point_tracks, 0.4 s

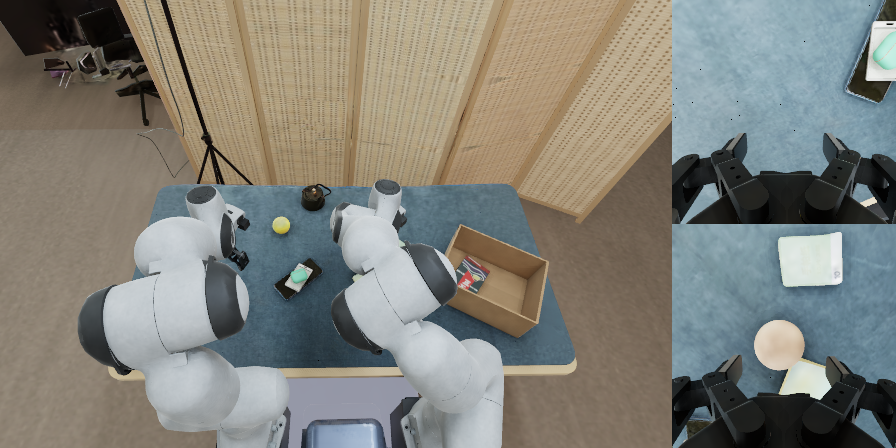R 127 92 1279, -3 58 81, 72 58 -39, 85. L -323 114 1175, -2 56 83, 88 40 -25, 78. Camera 1189, 2 -56 -83
0: (378.4, 231.1, 1.181)
1: (362.4, 242.2, 1.299)
2: (386.3, 261.2, 1.258)
10: (221.5, 240.5, 1.076)
11: (243.6, 268.0, 1.163)
12: (217.7, 254.4, 1.187)

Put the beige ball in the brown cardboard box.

0: (377.7, 234.6, 1.212)
1: (362.4, 244.5, 1.331)
2: (386.0, 262.9, 1.291)
10: (221.5, 240.4, 1.076)
11: (243.6, 268.0, 1.162)
12: (217.7, 254.4, 1.187)
